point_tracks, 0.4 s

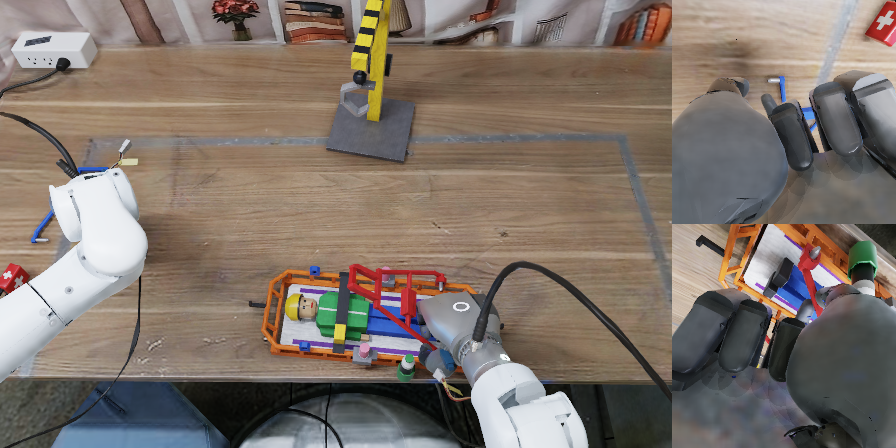R 125 173 838, -11 49 87, -15 85 -50, 2, tips -29 -163 221, -27 -173 223, -10 -145 132, 11 -149 125, 27 -153 115. L -351 11 945, 6 60 80, -79 -46 40, 21, tips -26 150 233, -26 177 233, -4 146 139, 19 148 135, 33 153 123. Camera 879, 0 -52 -86
0: (444.8, 314.1, 0.734)
1: (422.6, 335.7, 0.843)
2: (421.5, 350.5, 0.832)
3: (-0.029, -0.163, 0.221)
4: (-0.027, -0.173, 0.223)
5: (-0.010, -0.145, 0.132)
6: (0.011, -0.149, 0.125)
7: (0.027, -0.153, 0.115)
10: (92.5, 182.8, 0.849)
11: (113.8, 225.1, 0.953)
12: (129.8, 236.6, 0.937)
13: (-0.026, 0.150, 0.233)
14: (-0.026, 0.177, 0.233)
15: (-0.004, 0.146, 0.139)
16: (0.019, 0.148, 0.135)
17: (0.033, 0.153, 0.123)

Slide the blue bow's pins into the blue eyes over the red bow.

0: (444.9, 314.1, 0.734)
1: (422.6, 336.5, 0.843)
2: (421.6, 349.7, 0.833)
3: (-0.029, -0.162, 0.221)
4: (-0.027, -0.172, 0.223)
10: (44.5, 145.4, 0.889)
11: (55.3, 194.2, 0.985)
12: (79.0, 205.3, 0.972)
13: (-0.029, 0.145, 0.235)
14: (-0.028, 0.183, 0.235)
